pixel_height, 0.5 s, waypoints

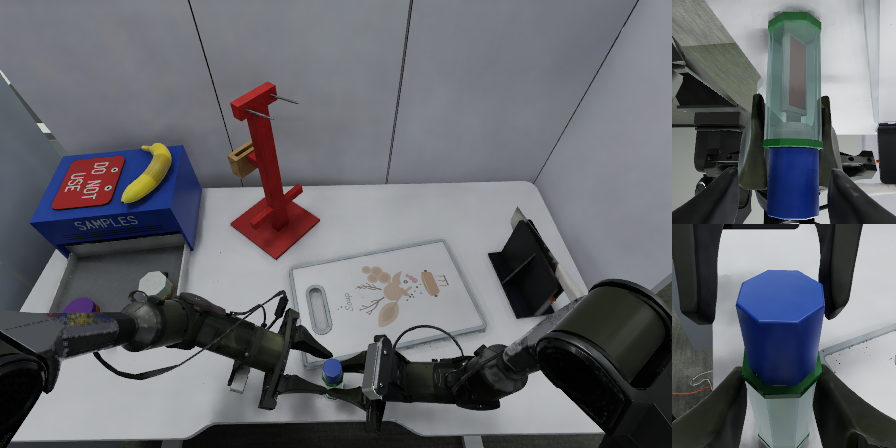R -10 638 184, -90 42 15, 17 1 99, 33. L -32 592 184, 84 52 -16, 18 1 98, 47. Camera 699, -1 78 63, 100 2 0

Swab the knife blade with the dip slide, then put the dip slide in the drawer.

R336380062500500500467 L327369106501500500491
